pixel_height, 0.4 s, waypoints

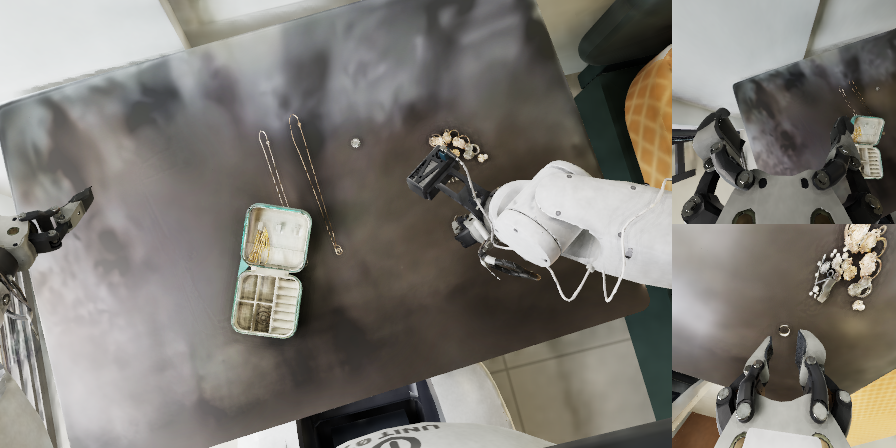R 196 893 157, -17 97 16, 66 0 75, 32. L -356 699 159, 7 57 82, 100 -2 -7, 120. Camera 931, 0 99 16, 100 0 0

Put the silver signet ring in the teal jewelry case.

R461220012500500500501
